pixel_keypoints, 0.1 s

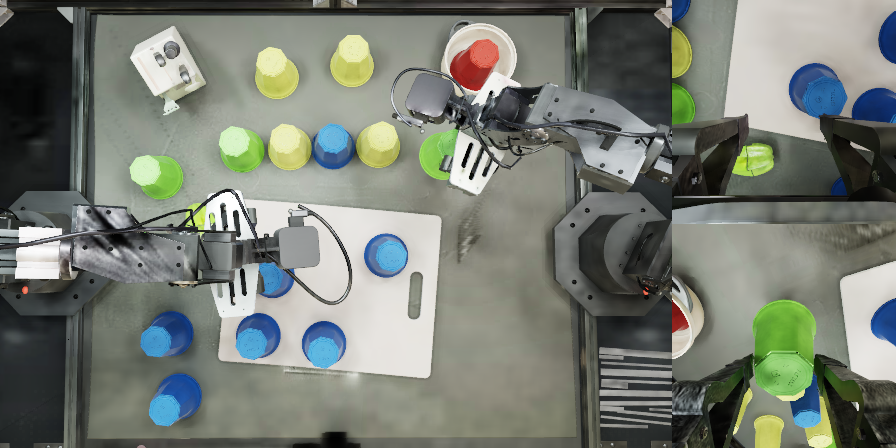R 170 -110 717, -20 -2 98, -38 92 -6, 51. L -118 37 701, 16 3 99, 12 99 -5, 54. Camera 850, 1 -5 -100

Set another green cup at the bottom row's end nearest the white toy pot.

R656359518622352514607404515 L387560514423593512417513512
